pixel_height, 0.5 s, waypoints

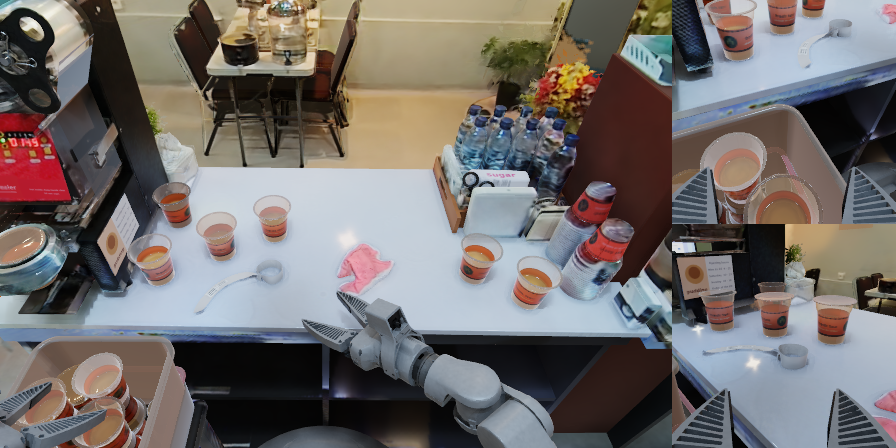R -9 703 495, -67 32 67, 70 0 71, 86. L -440 721 313, 28 66 70, 93 1 -37, 112. Camera 787, 1 68 73, 100 -2 0

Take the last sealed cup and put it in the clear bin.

R325310084500500500501 L070401076500500500501
